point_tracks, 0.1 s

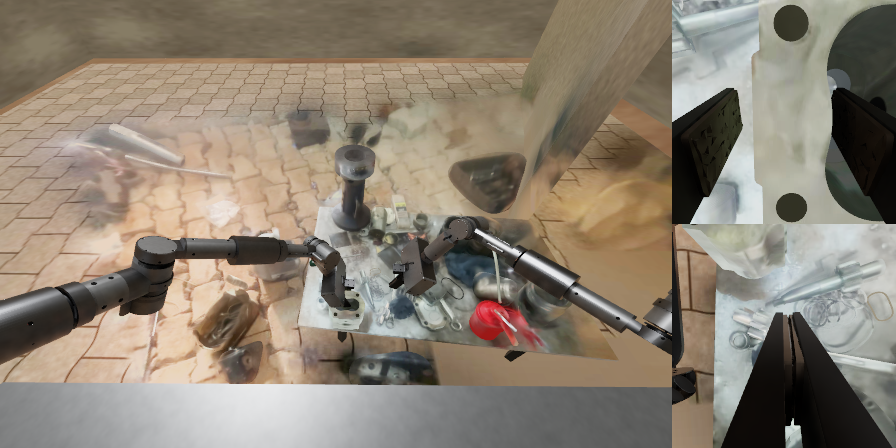R 188 194 873, -40 61 68, 8 -72 69, 0. L 36 247 930, 34 64 69, -6 74 -67, 50. Base. Camera 919, 0 -67 -74
0: (417.2, 265.5, 0.791)
1: (394.8, 287.4, 0.866)
2: (394.4, 282.0, 0.880)
10: (334.3, 278.7, 0.848)
11: (346.1, 306.3, 0.906)
12: (346.8, 287.3, 0.953)
base: (0.000, 0.000, 0.000)

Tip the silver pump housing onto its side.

0: (417.2, 265.6, 0.791)
1: (394.8, 287.4, 0.866)
2: (394.3, 281.9, 0.880)
10: (334.5, 278.9, 0.850)
11: (346.2, 306.3, 0.909)
12: (346.9, 287.6, 0.955)
base: (0.000, 0.000, -0.001)
